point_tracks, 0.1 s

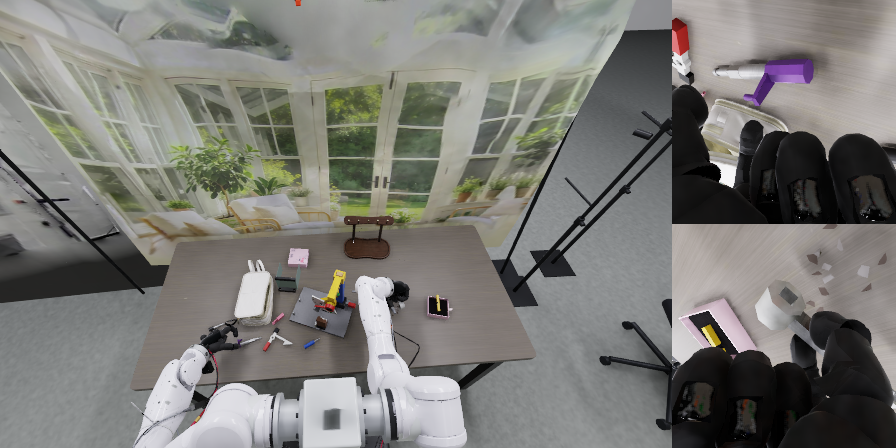R 273 327 1321, 4 69 73, -95 26 -19, 7, tips -9 -142 202, -1 -148 191, -10 -118 108, 4 -116 106, 15 -113 97. L -395 463 1183, 79 33 51, -34 -46 82, 39, tips -23 133 200, -8 170 190, -8 128 111, 4 125 96, 20 119 86. Camera 1268, -1 -65 -76
0: (401.5, 283.8, 1.234)
1: (401.1, 297.7, 1.323)
2: (395.5, 299.6, 1.318)
3: (-0.009, -0.142, 0.202)
4: (-0.001, -0.148, 0.191)
5: (-0.010, -0.118, 0.108)
6: (0.004, -0.116, 0.106)
7: (0.015, -0.113, 0.097)
10: (204.6, 337.6, 1.122)
11: (235.1, 336.1, 1.208)
12: (236.1, 347.8, 1.159)
13: (-0.023, 0.133, 0.200)
14: (-0.008, 0.170, 0.190)
15: (-0.008, 0.128, 0.111)
16: (0.004, 0.125, 0.096)
17: (0.020, 0.119, 0.086)

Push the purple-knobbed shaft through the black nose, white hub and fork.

0: (401.6, 283.7, 1.233)
1: (400.4, 297.9, 1.323)
2: (396.3, 299.3, 1.319)
6: (0.004, -0.116, 0.107)
7: (0.015, -0.113, 0.096)
10: (203.0, 337.5, 1.122)
11: (233.0, 336.3, 1.211)
12: (234.1, 348.2, 1.162)
